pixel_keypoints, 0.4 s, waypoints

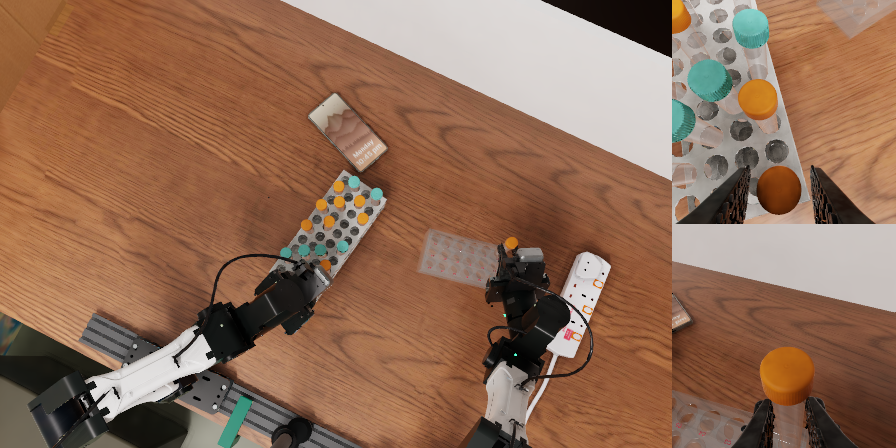R 309 45 1346, -7 -85 52, 100 -6 4, 15. L -46 111 1341, 53 -27 81, 64 75 -17, 32. Camera 1470, 0 -18 -98

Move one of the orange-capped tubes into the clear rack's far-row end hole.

R683629500661538500678537499 L435628500482608500466578500
